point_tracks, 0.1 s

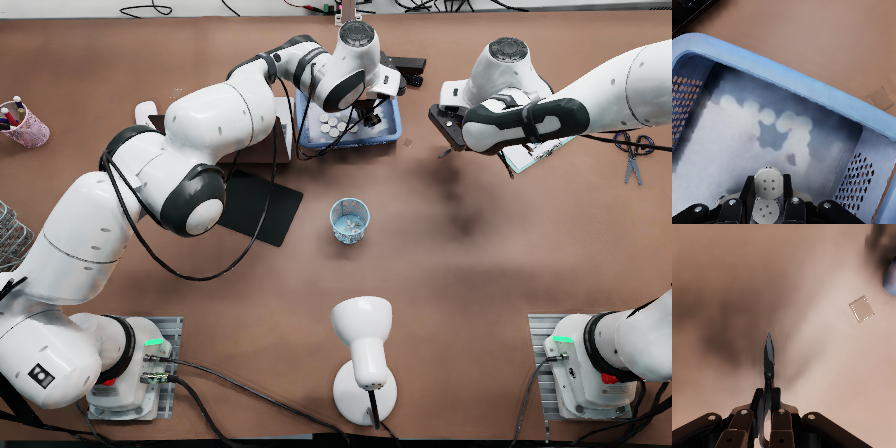R 319 -209 1096, 0 32 95, -54 -80 27, 12. L 77 -289 1143, 11 22 97, 52 82 -25, 27. Camera 1028, -2 -32 -95
0: (471.4, 119.2, 0.983)
1: (460.9, 149.2, 1.092)
2: (453.4, 140.3, 1.101)
10: (362.1, 96.1, 1.026)
11: (368.8, 125.3, 1.137)
12: (359.6, 112.5, 1.148)

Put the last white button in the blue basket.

0: (468.2, 124.1, 1.007)
1: (459.1, 153.0, 1.116)
2: (451.7, 144.7, 1.125)
10: (362.1, 96.3, 1.025)
11: (366.2, 122.1, 1.139)
12: (362.3, 116.6, 1.144)
